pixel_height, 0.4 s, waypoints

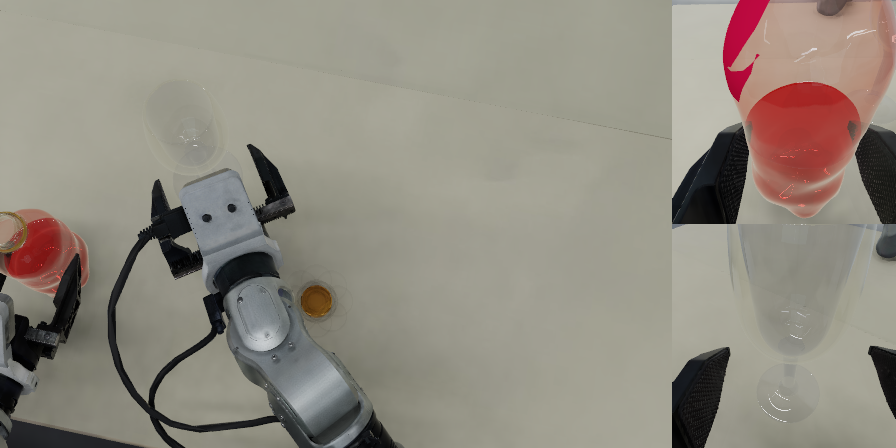R -110 735 248, -37 33 87, 92 -1 39, 81. L -254 753 176, 21 21 95, 98 1 -21, 55. Camera 847, 0 96 27, 100 0 0

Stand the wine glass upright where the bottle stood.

R264239132501510502501 L097272095499520500459
